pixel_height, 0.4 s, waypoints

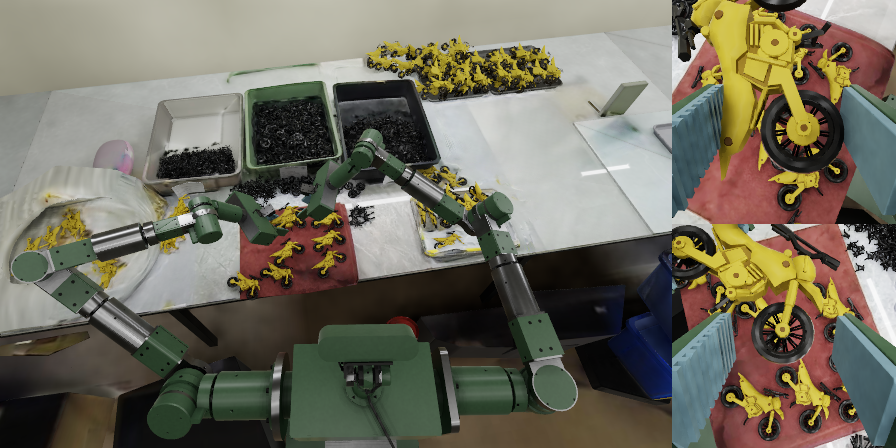R -99 884 614, -55 83 8, 16 1 99, 49. L -177 908 571, 48 81 33, 55 1 -83, 55. Camera 1136, -1 85 53, 100 1 0

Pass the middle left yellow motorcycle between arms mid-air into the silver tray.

R303213219501500502500 L278226225500500500460
